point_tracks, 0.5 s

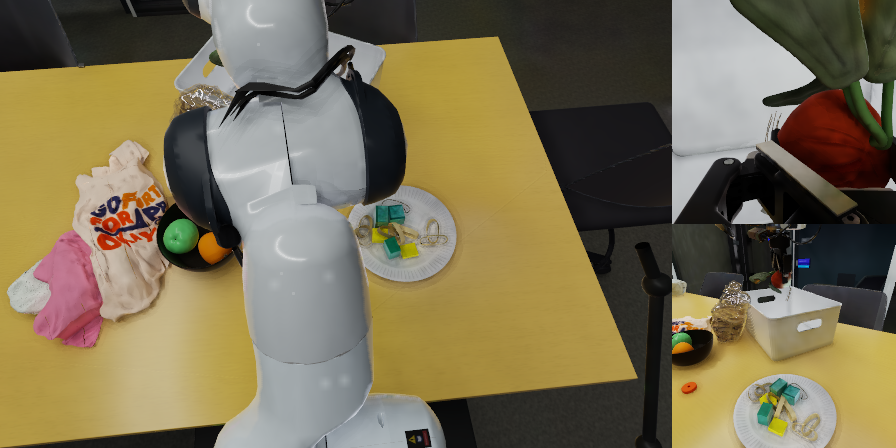R -139 -381 878, -7 36 93, -87 -48 12, 72. Camera 820, 0 -47 -88
0: (262.1, -16.7, 0.767)
1: (286.7, 45.2, 0.873)
2: (248.1, 25.6, 0.884)

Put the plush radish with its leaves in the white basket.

0: (263.3, 37.6, 0.913)
1: (276.0, 79.9, 1.023)
2: (258.3, 68.8, 1.029)
